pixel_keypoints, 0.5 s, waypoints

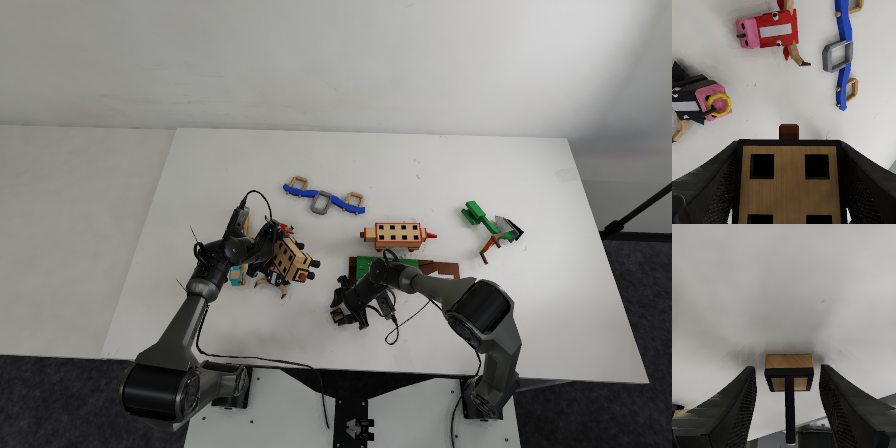R 9 240 982, -48 58 65, 39 81 -43, 45. L -145 56 919, 36 -1 93, 43 -89 -18, 63. Camera 996, -1 -48 -88

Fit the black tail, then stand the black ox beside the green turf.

R527599487502626478504636498 L417539498448523501441544495
